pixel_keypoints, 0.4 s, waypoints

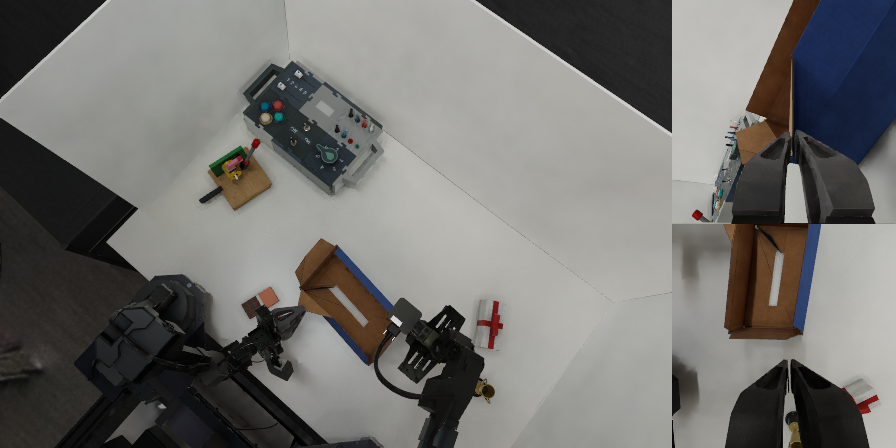R 157 222 967, -24 2 97, 64 -75 18, 0. L -83 198 1098, 78 -49 39, 6 68 73, 2. Camera 1269, 1 -22 -98

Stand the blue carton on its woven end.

R604685500 L427658510471616508470610512
